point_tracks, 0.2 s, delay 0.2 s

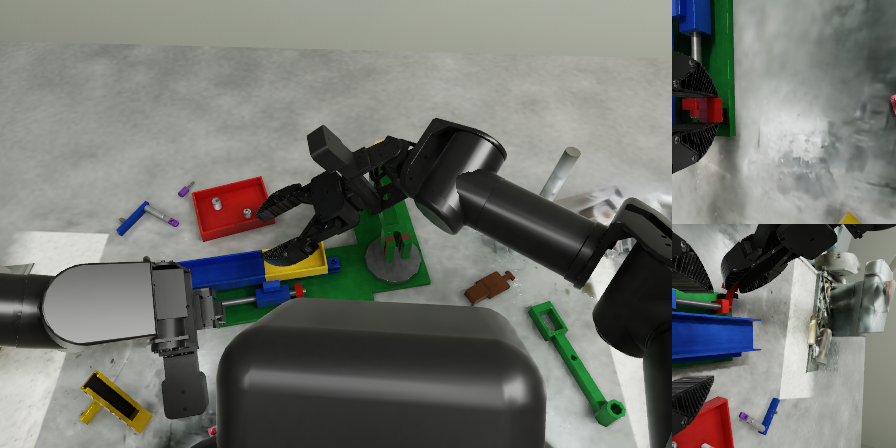R -113 21 842, -85 42 32, -17 -79 58, 73. L -210 151 845, -7 23 97, -98 14 -10, 22. Camera 833, 0 -59 -81
0: (328.6, 204.7, 0.803)
1: (267.0, 262.1, 0.815)
2: (261.7, 214.3, 0.869)
10: (187.8, 314.0, 0.728)
11: (189.7, 321.4, 0.842)
12: (216.6, 317.2, 0.847)

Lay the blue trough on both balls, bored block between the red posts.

0: (328.5, 204.6, 0.803)
1: (267.0, 262.4, 0.815)
2: (261.7, 214.0, 0.870)
10: (190.2, 331.4, 0.728)
11: (192.2, 326.7, 0.845)
12: (216.4, 322.9, 0.848)
